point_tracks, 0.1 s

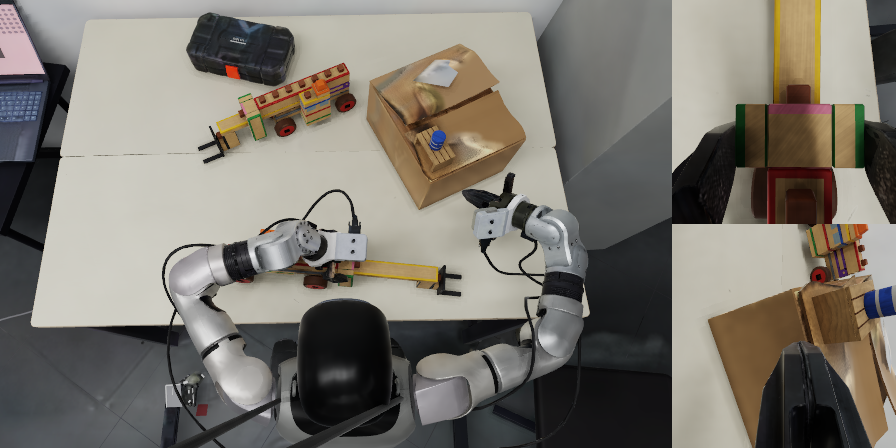R 253 -57 908, -66 -36 66, -3 -86 -51, 0. L 21 76 941, 54 32 78, -9 94 -32, 63. Camera 1034, -1 -32 -95
0: (526.1, 216.4, 0.829)
1: (467.6, 198.8, 0.913)
2: (468.8, 189.5, 0.903)
10: (311.4, 244.9, 0.848)
11: (344.6, 282.7, 0.928)
12: (348.1, 242.1, 0.955)

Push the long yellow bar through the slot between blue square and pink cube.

0: (526.2, 211.7, 0.834)
1: (468.1, 192.0, 0.916)
2: (469.7, 182.7, 0.905)
10: (311.4, 244.9, 0.848)
11: (345.5, 272.7, 0.934)
12: (347.3, 251.7, 0.948)
